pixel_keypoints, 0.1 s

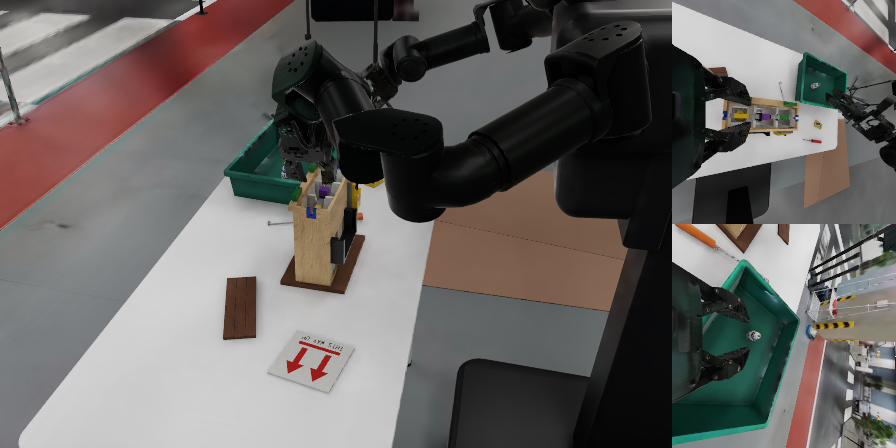R -75 -211 1691, -75 62 23, -18 -53 83, 50. L -44 -86 1262, 9 43 90, 98 10 -14, 34. Camera 837, 0 -84 -54

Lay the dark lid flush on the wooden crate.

R506338500474391498470373502 L460413468484461472449458470
